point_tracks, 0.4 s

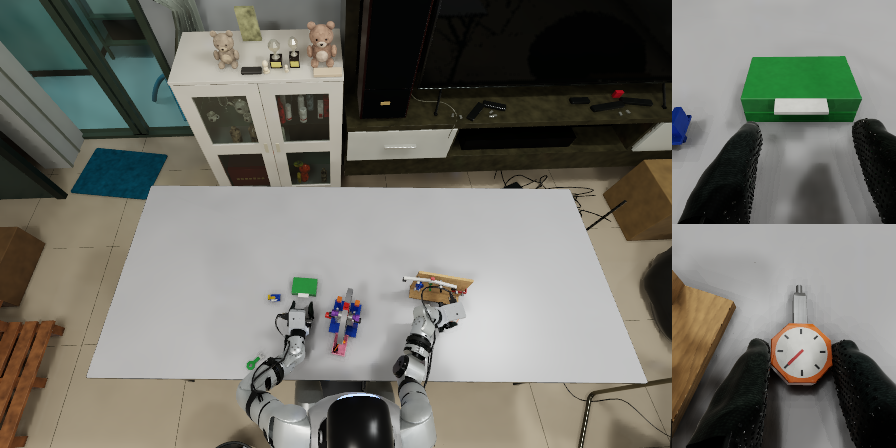R 396 319 1150, 75 22 63, 15 87 -48, 31. L -114 271 1150, 6 -71 70, 100 5 -3, 47. Camera 1169, 0 -49 -87
0: (432.4, 316.5, 1.075)
1: (450.3, 310.6, 1.162)
2: (455.0, 325.7, 1.138)
10: (297.6, 337.2, 1.065)
11: (312.2, 304.4, 1.149)
12: (292.4, 303.2, 1.151)

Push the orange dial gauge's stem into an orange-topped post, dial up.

0: (433.7, 315.3, 1.056)
1: (453.1, 314.1, 1.136)
2: (455.0, 320.0, 1.127)
10: (297.6, 337.2, 1.065)
11: (312.4, 304.4, 1.149)
12: (292.4, 303.2, 1.151)
